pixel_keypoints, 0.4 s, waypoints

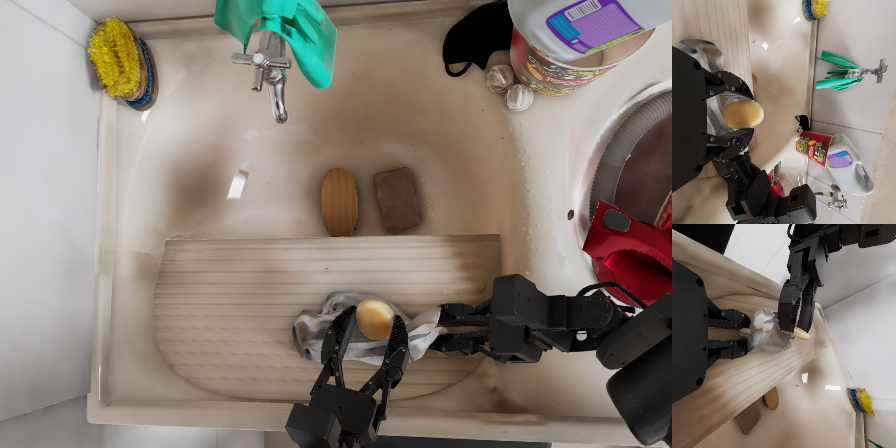R 132 152 845, -74 15 65, 16 -91 39, 13. L 52 129 795, 32 -81 50, 93 15 -34, 54. Camera 850, -16 -10 -98

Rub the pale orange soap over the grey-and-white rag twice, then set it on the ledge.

R670654500591672502593647498 L511773500550648509527640491
